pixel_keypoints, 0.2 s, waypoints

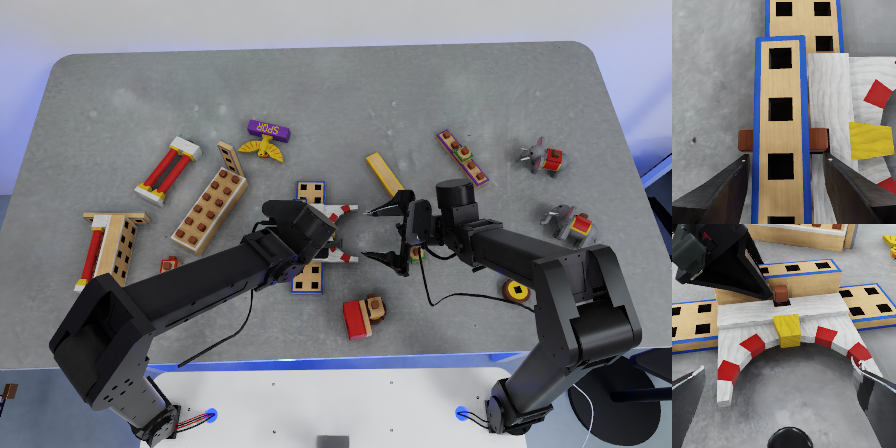R 68 19 844, -90 5 43, 16 -89 43, 85. L -73 26 862, 2 -18 98, 100 0 -2, 44. Camera 847, 0 -41 -91

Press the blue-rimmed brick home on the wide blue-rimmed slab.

R594511500 L457540499481519499446519499
